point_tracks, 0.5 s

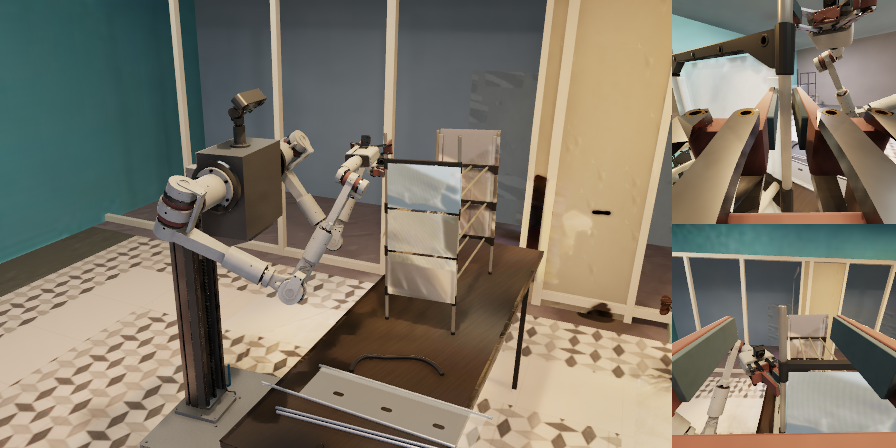R 141 -272 1950, 40 -42 81, 91 10 -40, 78. L 175 -176 2074, 8 20 -98, -99 8 -7, 13. Camera 1114, 0 -94 -34
0: (365.4, 153.5, 1.853)
1: (364.8, 141.0, 1.970)
2: (392.7, 142.2, 1.930)
10: (380.5, 170.0, 2.191)
11: (381.3, 174.2, 2.073)
12: (390.4, 173.5, 2.075)

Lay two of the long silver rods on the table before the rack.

0: (365.4, 153.5, 1.853)
1: (364.8, 141.1, 1.970)
2: (392.7, 142.2, 1.930)
10: (380.6, 170.0, 2.191)
11: (376.0, 174.6, 2.072)
12: (395.8, 173.1, 2.077)
